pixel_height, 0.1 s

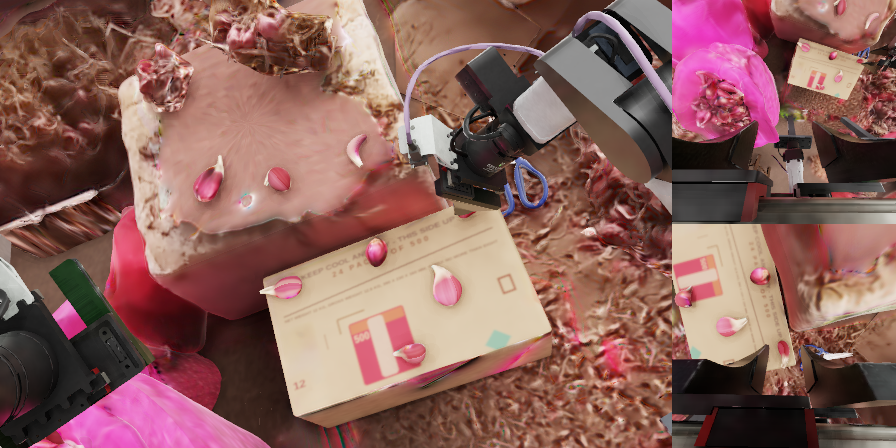R -106 882 428, -74 68 -4, -4 1 100, 51. L -374 491 107, -25 88 41, 86 1 50, 87. Camera 1114, -28 87 40, 95 31 0

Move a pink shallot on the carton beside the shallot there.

R461195214502501497499 L096381623
